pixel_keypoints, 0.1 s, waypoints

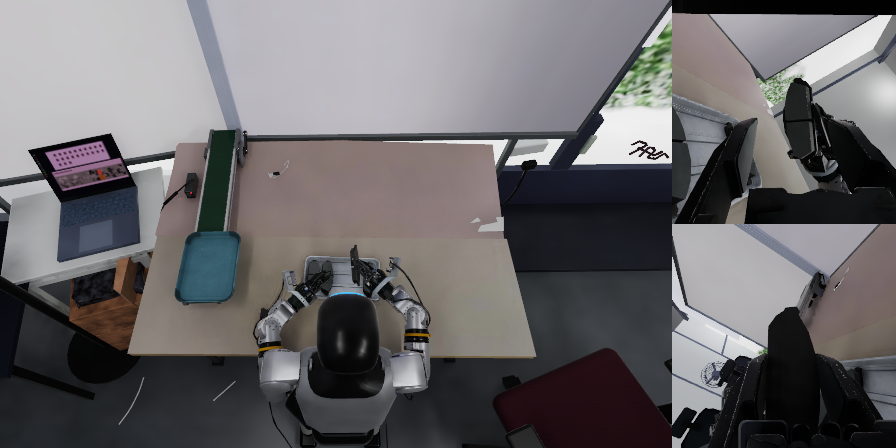R 60 107 1171, -69 -66 29, 29 10 95, 37. L -30 141 1162, 70 -67 25, 27 -8 -96, 56. Camera 1189, -1 -53 -85

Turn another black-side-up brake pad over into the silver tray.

R546600501514555493516554484 L458620503490575496486573491
